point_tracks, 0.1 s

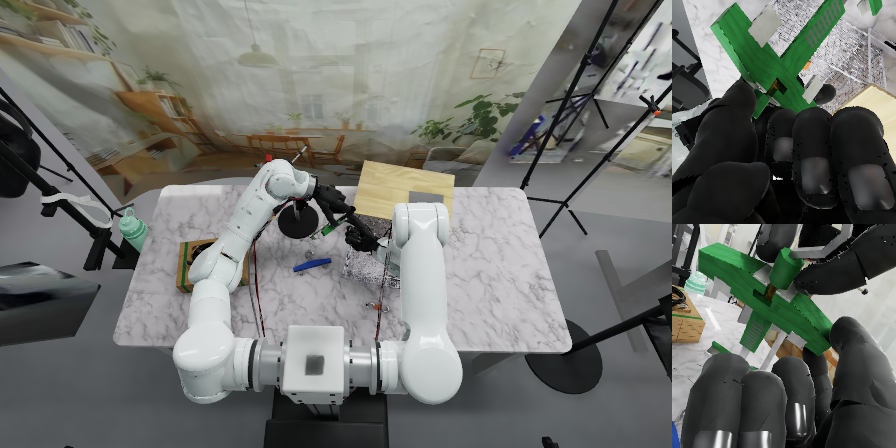R 36 -24 1202, -45 -90 -1, 49 -24 -84, 14, tips 7 -130 190, 20 -144 183, 11 -119 113, 15 -111 103, 21 -115 96. L 11 -3 1149, 20 92 35, 78 -36 51, 12, tips -20 145 197, -15 153 196, -11 118 119, -7 115 105, 2 117 92. Camera 1289, -1 -52 -85
0: (363.0, 249.2, 1.203)
1: (344.2, 218.1, 1.217)
2: (349.6, 215.4, 1.188)
3: (0.007, -0.130, 0.190)
4: (0.020, -0.144, 0.183)
5: (0.011, -0.119, 0.113)
6: (0.015, -0.111, 0.103)
7: (0.021, -0.115, 0.096)
10: (331.9, 186.8, 1.107)
11: (343.5, 221.2, 1.157)
12: (335.7, 224.8, 1.141)
13: (-0.020, 0.145, 0.197)
14: (-0.015, 0.153, 0.196)
15: (-0.011, 0.118, 0.119)
16: (-0.007, 0.115, 0.105)
17: (0.002, 0.117, 0.092)

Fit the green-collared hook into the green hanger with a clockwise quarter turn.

0: (362.9, 249.3, 1.204)
1: (345.2, 217.5, 1.211)
2: (348.4, 216.0, 1.194)
3: (0.006, -0.130, 0.191)
4: (0.020, -0.145, 0.184)
10: (332.2, 187.1, 1.107)
11: (345.4, 220.6, 1.161)
12: (334.1, 225.9, 1.137)
13: (-0.021, 0.146, 0.196)
14: (-0.015, 0.154, 0.196)
